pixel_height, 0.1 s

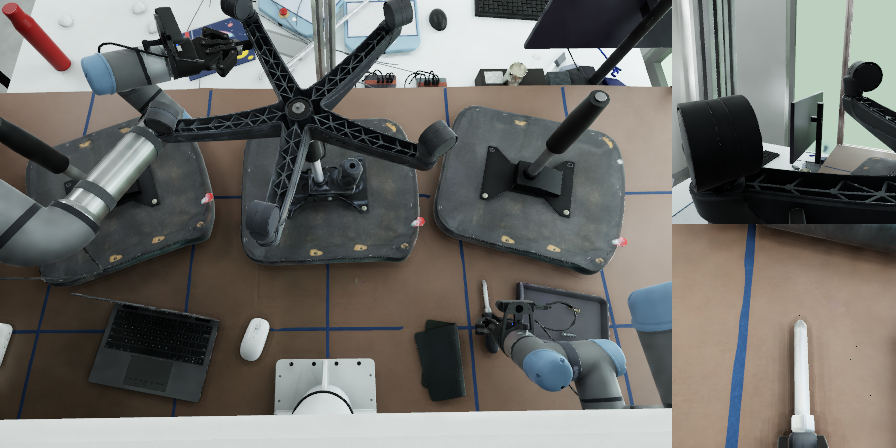R 418 1113 104, 0 91 42, 100 0 0, 22. L -202 701 659, 89 19 41, 42 0 -91, 0. Camera 1131, 0 95 32, 100 0 0

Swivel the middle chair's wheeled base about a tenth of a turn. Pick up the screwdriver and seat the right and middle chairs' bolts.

R489318018500500500478 L249043432500504500500
